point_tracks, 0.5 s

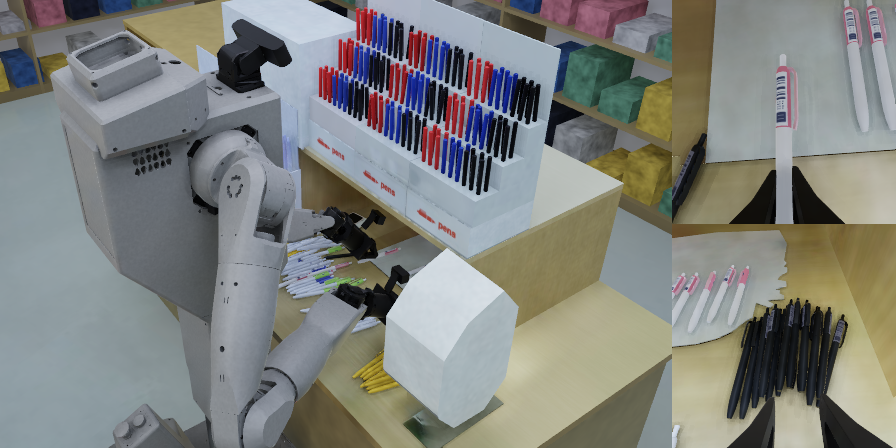R 177 210 1821, 72 15 67, 54 48 -69, 27. L 105 86 2084, 57 44 69, 49 49 -72, 10. Camera 1306, 0 -83 -56
0: (374.1, 305.2, 1.740)
1: (401.8, 303.6, 1.837)
2: (413.4, 314.2, 1.805)
10: (349.2, 236.2, 2.001)
11: (375.8, 257.2, 2.073)
12: (370.3, 251.7, 2.094)

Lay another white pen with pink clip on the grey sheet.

0: (374.0, 305.3, 1.740)
1: (401.7, 303.6, 1.837)
2: (413.4, 314.3, 1.805)
10: (386.6, 245.3, 2.021)
11: (411.7, 263.9, 2.096)
12: (406.9, 259.4, 2.113)
